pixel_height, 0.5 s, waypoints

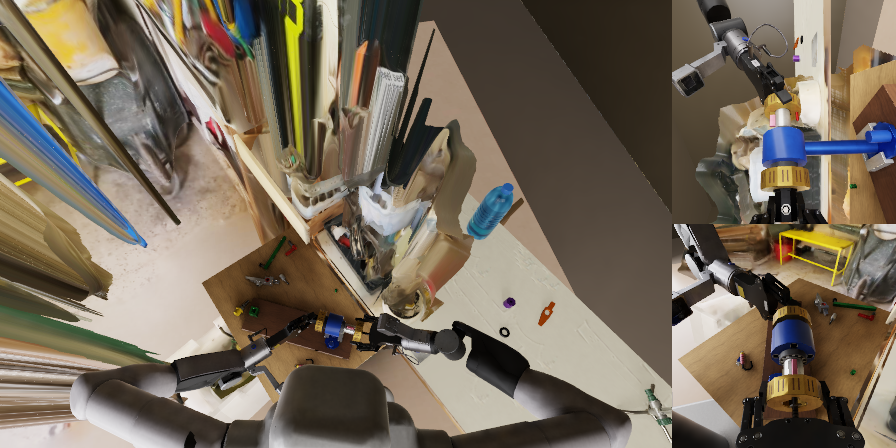R 72 1105 248, -84 49 23, 27 1 96, 58. L -60 1103 284, 84 1 54, -1 100 -1, 24. Camera 1202, 1 88 47, 100 -1 0

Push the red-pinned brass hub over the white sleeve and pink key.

R356331097500500500459 L311319099500500500476
